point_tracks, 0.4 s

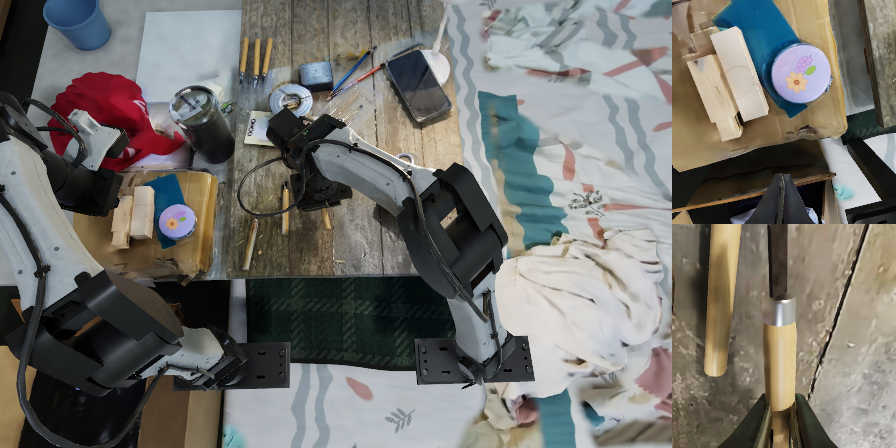R -27 -42 840, -1 30 95, 97 -21 8, 11. L -353 -37 672, 6 18 98, 97 22 -10, 0. Camera 824, -1 -33 -95
0: (320.6, 178.2, 0.726)
1: (314.4, 204.5, 0.839)
2: (329.9, 201.2, 0.841)
10: (58.3, 179.1, 0.554)
11: (117.5, 202.1, 0.671)
12: (105.8, 199.4, 0.673)

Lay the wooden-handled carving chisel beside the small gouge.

0: (319.5, 177.6, 0.743)
1: (315.5, 203.4, 0.857)
2: (329.0, 203.0, 0.857)
10: (58.3, 179.2, 0.554)
11: (117.6, 202.0, 0.671)
12: (105.9, 199.2, 0.673)
